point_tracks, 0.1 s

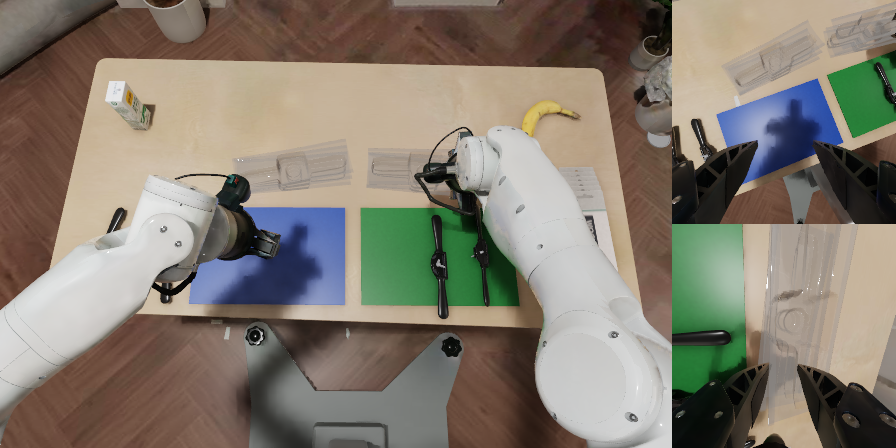R 239 -92 845, 3 -2 100, -3 -100 -2, 31. L -141 21 703, 17 6 98, 93 33 -18, 65. Camera 854, -1 -29 -96
0: (474.3, 171.2, 0.726)
1: (456.5, 190.2, 0.846)
2: (455.9, 164.8, 0.845)
10: (219.4, 233.8, 0.585)
11: (274.1, 245.3, 0.696)
12: (228.4, 228.2, 0.711)

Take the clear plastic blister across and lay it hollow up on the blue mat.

0: (476.4, 168.2, 0.714)
1: (458.1, 187.2, 0.834)
2: (457.5, 163.0, 0.833)
10: (226.9, 234.7, 0.573)
11: (282.2, 249.5, 0.682)
12: (239.2, 225.4, 0.699)
